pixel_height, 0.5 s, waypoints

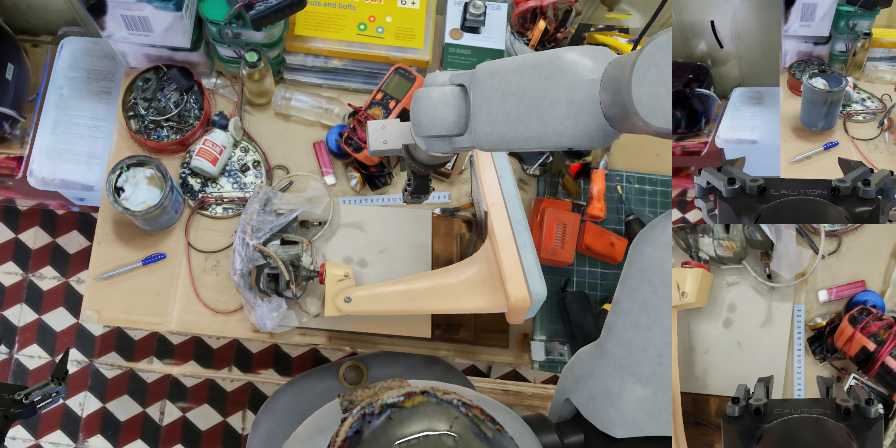R 110 1097 317, -9 100 -1, -5 0 100, 49. L -439 1057 64, 12 58 81, 99 -3 -13, 101. Camera 1234, 0 97 22, 100 0 0

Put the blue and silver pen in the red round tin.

R405185137500500500501 L052325151495529504439
